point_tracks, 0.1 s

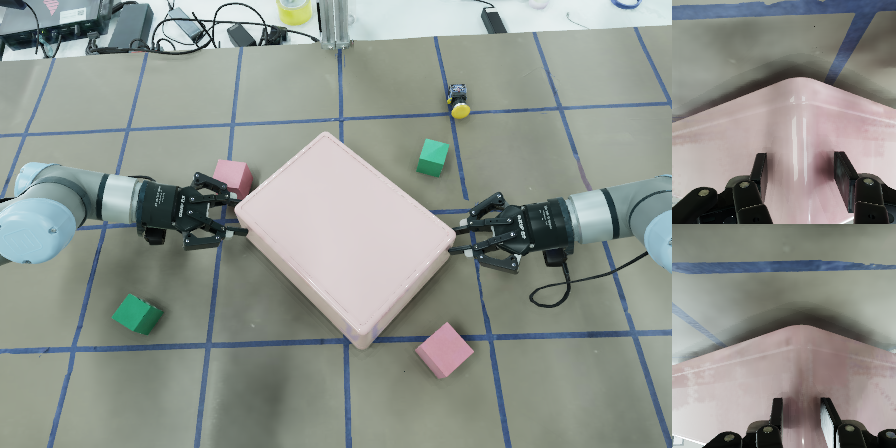R 199 29 650, -89 20 42, 1 91 -41, 31. L -165 -10 691, 92 15 36, -1 -92 40, 50. Camera 692, -5 -41 -91
0: (533.4, 227.3, 0.599)
1: (452.7, 227.7, 0.660)
2: (457.0, 255.8, 0.639)
10: (171.3, 207.4, 0.648)
11: (245.2, 200.8, 0.705)
12: (241.9, 236.4, 0.677)

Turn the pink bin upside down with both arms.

0: (533.5, 227.3, 0.599)
1: (453.8, 234.0, 0.655)
2: (456.1, 249.1, 0.644)
10: (172.9, 208.5, 0.649)
11: (245.9, 209.3, 0.700)
12: (244.0, 229.7, 0.683)
